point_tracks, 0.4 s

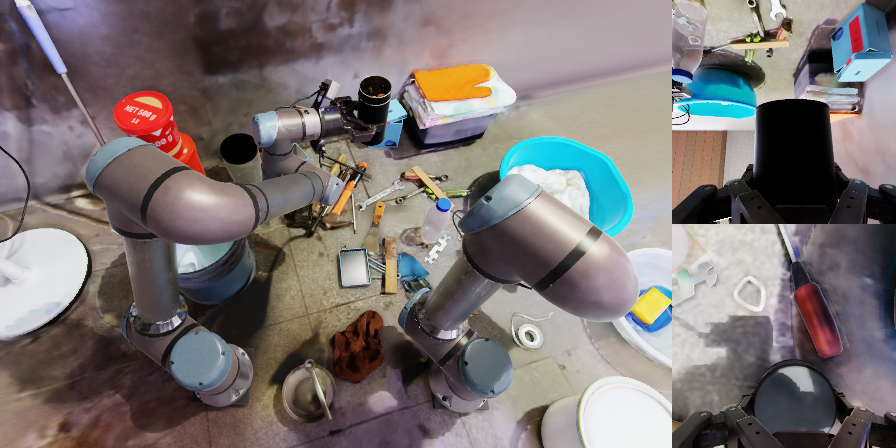R 495 118 1162, -2 50 86, 93 -31 21, 83. L 101 -284 987, 89 -23 40, -41 -80 44, 78. Camera 1061, 2 -50 -86
0: (512.6, 244.4, 1.058)
1: (481.9, 267.8, 1.151)
2: (509.9, 256.6, 1.172)
10: (334.0, 121.2, 0.939)
11: (366.3, 103.6, 1.009)
12: (383.2, 128.6, 0.965)

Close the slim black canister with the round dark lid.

0: (516.5, 238.0, 1.008)
1: (490.0, 260.7, 1.106)
2: (508.1, 253.5, 1.118)
10: (334.0, 121.1, 0.939)
11: (369.7, 108.5, 0.999)
12: (379.5, 123.1, 0.974)
